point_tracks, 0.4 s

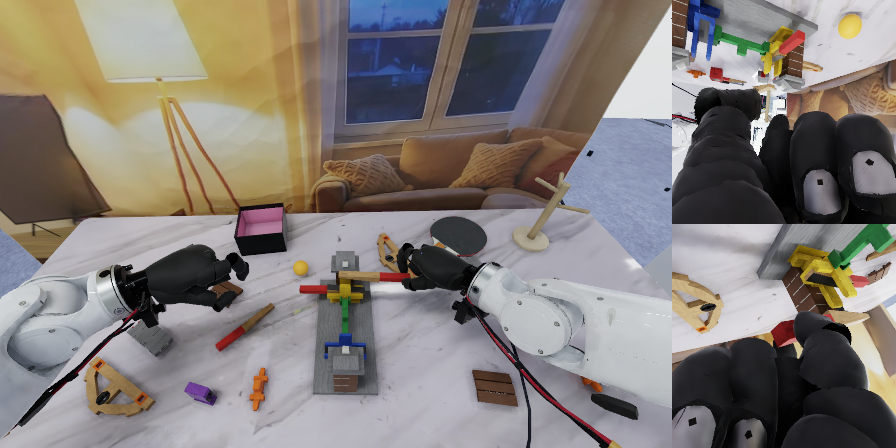R 136 105 591, -68 49 54, -8 69 -72, 12, tips -50 -119 188, -39 -137 194, -50 -116 104, -25 -109 113, -14 -106 107. L -170 107 501, 77 48 41, 35 -87 35, 19, tips -18 124 206, -6 138 204, -23 116 122, -2 109 119, 11 106 112. Camera 619, -2 -72 -69
0: (456.0, 249.3, 0.525)
1: (402.0, 269.4, 0.602)
2: (403.4, 282.1, 0.579)
3: (-0.050, -0.119, 0.188)
4: (-0.039, -0.137, 0.194)
5: (-0.050, -0.116, 0.104)
6: (-0.025, -0.109, 0.113)
7: (-0.014, -0.106, 0.107)
10: (167.0, 255.4, 0.451)
11: (242.8, 275.3, 0.507)
12: (232.0, 296.7, 0.494)
13: (-0.018, 0.124, 0.206)
14: (-0.006, 0.138, 0.204)
15: (-0.023, 0.116, 0.122)
16: (-0.002, 0.109, 0.119)
17: (0.011, 0.106, 0.112)

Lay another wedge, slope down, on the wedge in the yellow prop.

0: (443.7, 244.9, 0.538)
1: (391.8, 268.0, 0.607)
2: (392.8, 275.9, 0.593)
4: (-0.040, -0.138, 0.195)
10: (167.0, 255.4, 0.451)
11: (243.3, 274.4, 0.508)
12: (231.6, 297.6, 0.493)
13: (-0.017, 0.124, 0.206)
17: (0.011, 0.106, 0.111)
